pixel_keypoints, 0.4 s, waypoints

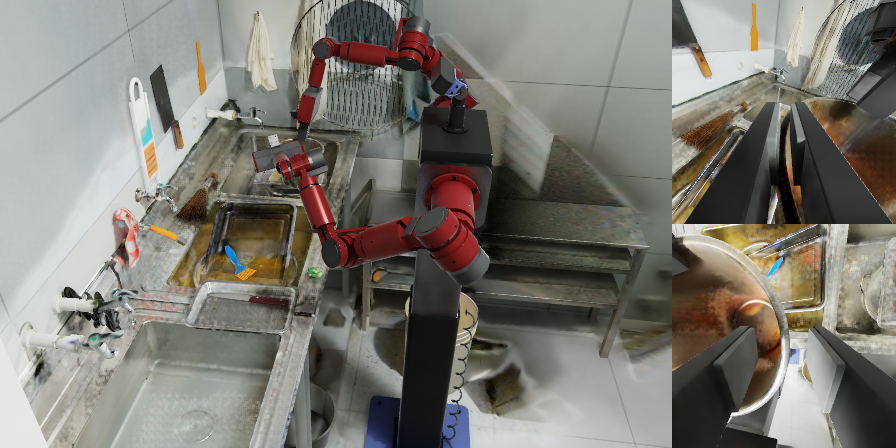R -106 -290 1948, -23 87 43, 13 -41 90, 36. L -191 -236 1880, -19 -33 92, 95 -28 10, 7. Camera 1364, 0 -83 -56

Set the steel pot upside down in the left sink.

R479290502470346504473341499 L444401500443387500436388500
